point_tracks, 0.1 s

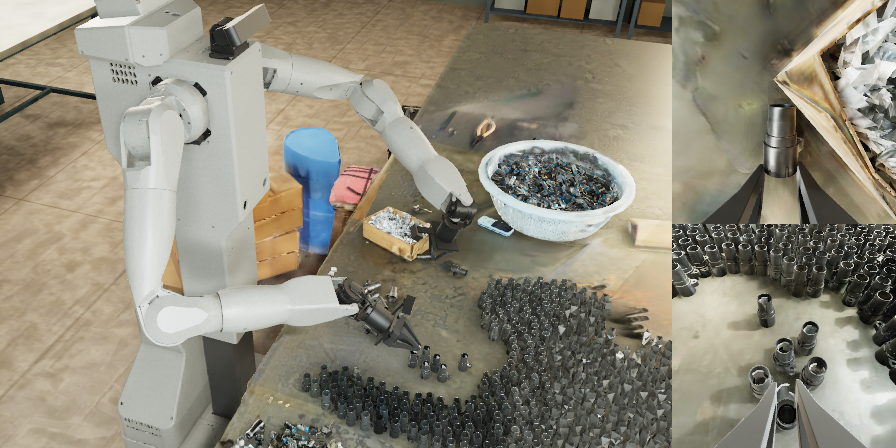R 196 299 1764, 80 59 8, -30 52 -80, 14. L 293 90 2147, -27 63 73, -8 -77 64, 24. Camera 1310, 0 -83 -56
0: (377.0, 317.3, 1.755)
1: (417.3, 341.2, 1.778)
2: (414.4, 350.3, 1.751)
10: (449.3, 229.0, 2.060)
11: (432.6, 248.4, 2.161)
12: (435.1, 260.0, 2.134)

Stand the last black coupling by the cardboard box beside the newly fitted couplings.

0: (376.5, 318.3, 1.760)
1: (416.3, 342.8, 1.783)
2: (413.7, 350.8, 1.759)
10: (449.2, 227.4, 2.059)
11: (432.6, 247.4, 2.158)
12: (434.8, 257.8, 2.133)
